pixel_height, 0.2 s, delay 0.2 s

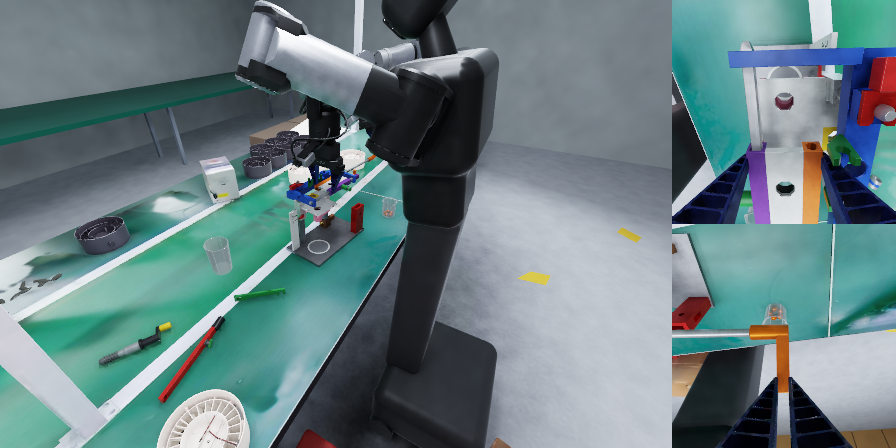R 160 388 1076, 24 95 -19, 61 0 79, 12. L -35 425 826, -5 100 -7, -79 0 62, 64. Camera 644, 0 56 83, 100 0 0

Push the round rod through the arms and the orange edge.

R377149257500500500488 L324188219500500500459
